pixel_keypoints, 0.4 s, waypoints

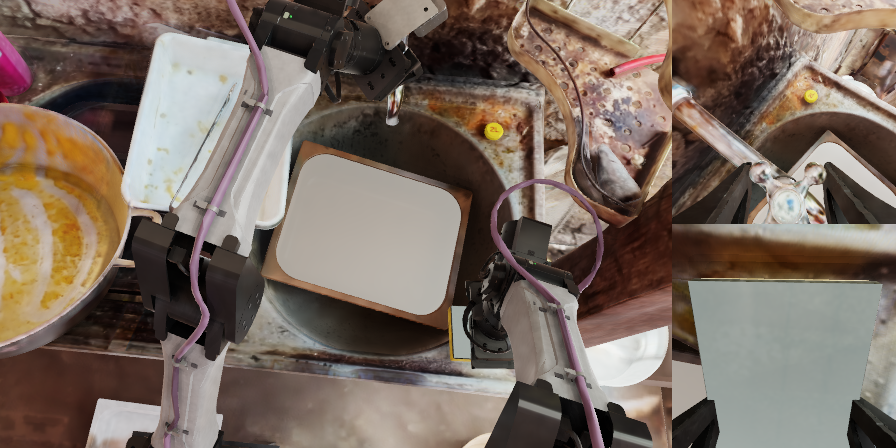R 221 160 817, 8 39 92, -2 92 -38, 70. L 88 -212 716, 62 -10 77, 49 82 -29, 41. Camera 851, 1 -34 -94

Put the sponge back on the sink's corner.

R668630486652612486658699492 L509235506575267506568250490
